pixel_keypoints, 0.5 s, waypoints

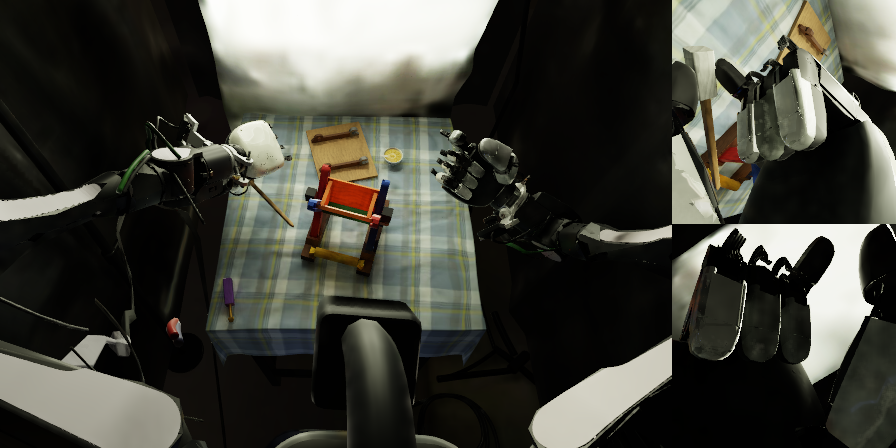R 198 -120 627, -9 -72 -69, 76 39 -51, 22, tips 45 96 66, 46 48 72, 24 75 6, 38 73 -9, 50 73 -26. L -176 -94 834, -3 52 85, 75 -55 37, 14, tips 39 -92 70, 39 -51 72, 23 -73 11, 38 -73 -4, 48 -73 -18. Camera 755, 1 -50 -86

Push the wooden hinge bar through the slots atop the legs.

R626470500623371498647383502t500501500i500499500 L390364463405427465398437469m500500500
